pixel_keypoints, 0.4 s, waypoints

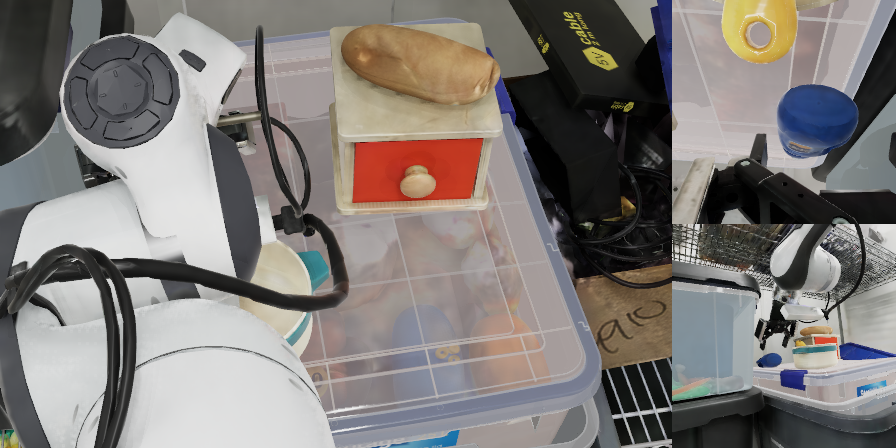R -150 -62 951, -7 4 100, -97 22 -8, 85. Camera 1030, 0 -62 -79

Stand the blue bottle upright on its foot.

R334392565400399556294430558
